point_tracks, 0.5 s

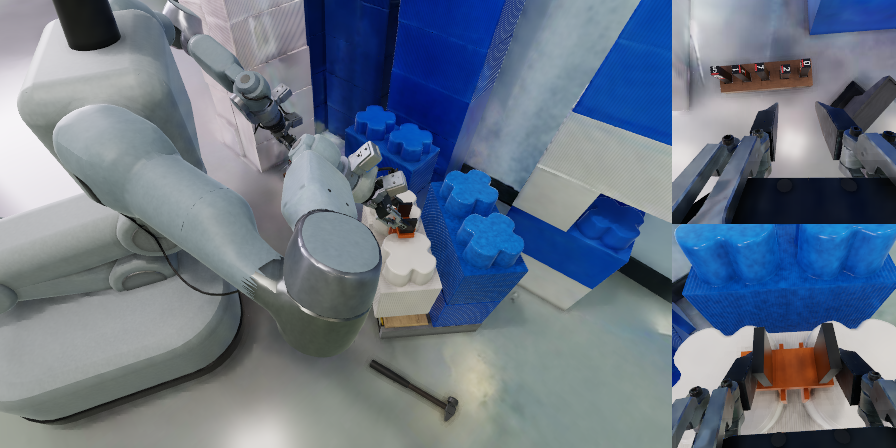R 175 -13 807, 72 38 58, 9 78 -62, 57. L -138 -242 1141, 28 37 89, 68 58 -46, 34. Camera 1022, 0 -62 -79
0: (375.7, 197.6, 0.738)
1: (404.6, 206.5, 0.831)
2: (411.7, 231.2, 0.783)
10: (280.9, 131.8, 1.035)
11: (300.6, 157.3, 1.129)
12: (290.9, 149.8, 1.153)

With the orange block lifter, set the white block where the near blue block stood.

0: (379.3, 204.9, 0.758)
1: (408.9, 219.4, 0.839)
2: (412.2, 231.1, 0.816)
10: (280.9, 131.8, 1.035)
11: (300.6, 157.2, 1.129)
12: (290.9, 149.7, 1.153)
